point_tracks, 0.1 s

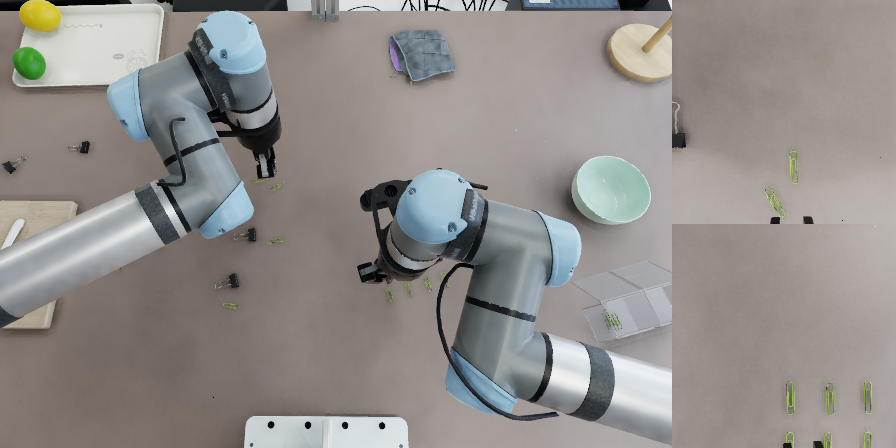R 99 87 740, 0 34 94, 96 -25 9, 18. L -124 -111 799, 0 33 94, -14 -93 33, 18. Camera 785, 1 -34 -94
0: (404.0, 255.9, 0.627)
1: (383.0, 277.4, 0.738)
2: (404.3, 271.7, 0.742)
10: (258.2, 129.1, 0.686)
11: (268.3, 155.1, 0.806)
12: (270.1, 173.4, 0.793)

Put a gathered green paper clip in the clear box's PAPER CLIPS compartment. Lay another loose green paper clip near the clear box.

0: (397.6, 256.4, 0.634)
1: (377.9, 277.5, 0.745)
2: (398.6, 271.9, 0.749)
10: (255.2, 128.4, 0.692)
11: (264.5, 154.5, 0.812)
12: (267.7, 172.2, 0.799)
